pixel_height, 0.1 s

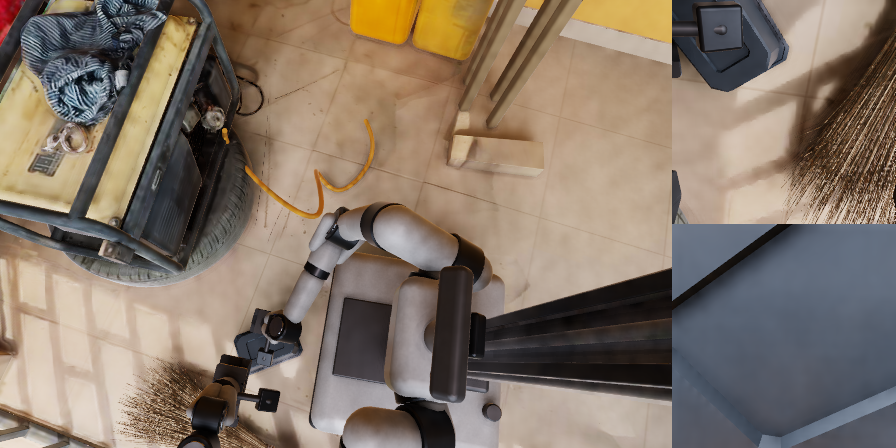R -169 1295 95, 3 100 5, -97 2 24, 89. L -228 1020 -59, -4 100 4, -19 4 -98, 89. Camera 1335, 0 95 30, 100 0 0

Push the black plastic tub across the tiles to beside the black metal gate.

R277331039498499502501
